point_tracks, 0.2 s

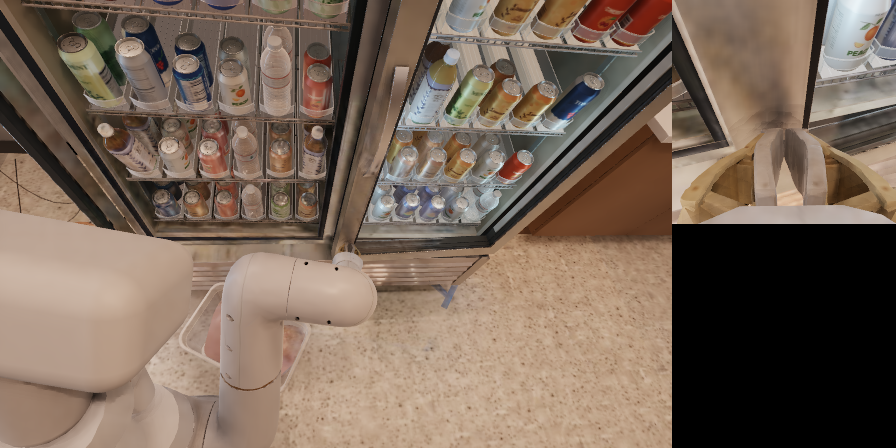R 43 77 1165, 9 -42 90, 97 23 1, 0. Camera 1650, 12 -51 -85
0: (346.3, 265.4, 1.057)
1: (345.8, 245.9, 1.165)
2: (351.5, 247.3, 1.165)

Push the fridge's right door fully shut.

0: (345.9, 262.1, 1.063)
1: (345.2, 242.9, 1.171)
2: (350.9, 244.3, 1.171)
